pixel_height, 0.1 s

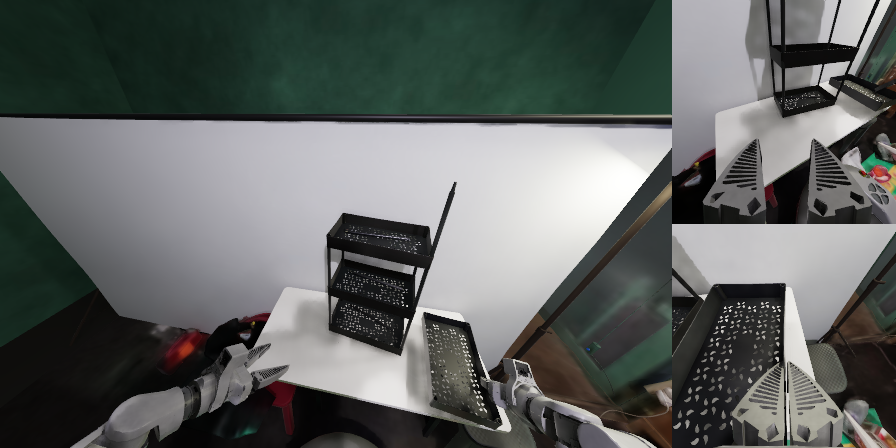R 534 810 307, 16 82 55, 95 1 -30, 4. L -192 681 320, 51 60 62, 78 0 -63, 89. Base. Camera 884, 0 49 87, 100 -1 0

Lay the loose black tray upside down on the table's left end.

R483380075504502507496 L282358202500502501501 B500500500
